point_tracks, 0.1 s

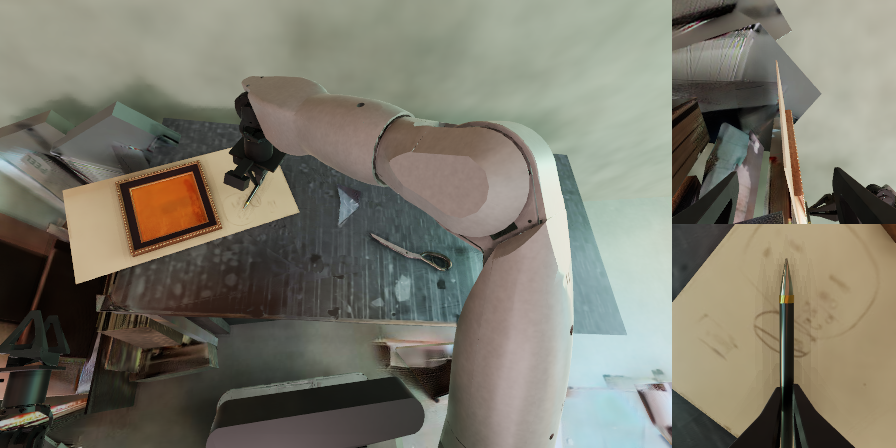R -179 -101 791, -19 57 80, -92 -39 6, 7. L -551 180 644, -9 -92 38, 25 -39 -88, 58. Camera 726, 12 -42 -90
0: (258.8, 140.9, 0.695)
1: (263.9, 182.6, 0.790)
2: (253.3, 178.1, 0.792)
10: (27.2, 389.9, 0.598)
11: (32.4, 316.2, 0.610)
12: (53.1, 322.3, 0.678)

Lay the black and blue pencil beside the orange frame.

0: (255.5, 142.5, 0.699)
1: (259.5, 182.9, 0.795)
2: (251.7, 179.6, 0.796)
10: (27.2, 389.8, 0.598)
11: (32.3, 316.1, 0.609)
12: (53.3, 322.3, 0.679)
